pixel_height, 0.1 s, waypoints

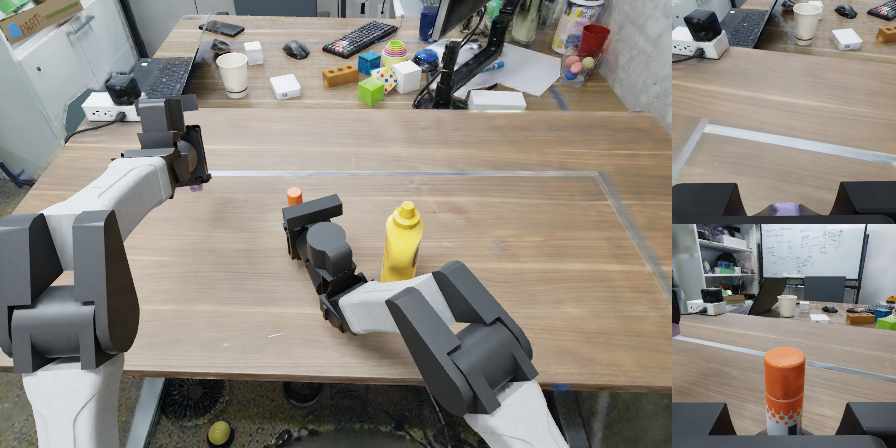R -82 612 578, -37 2 93, 93 1 37, 24. L -277 539 636, -16 52 84, 98 0 18, 20. Camera 638, -1 73 68, 100 1 0

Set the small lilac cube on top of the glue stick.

R297224025500500500476 L202166131504521501487
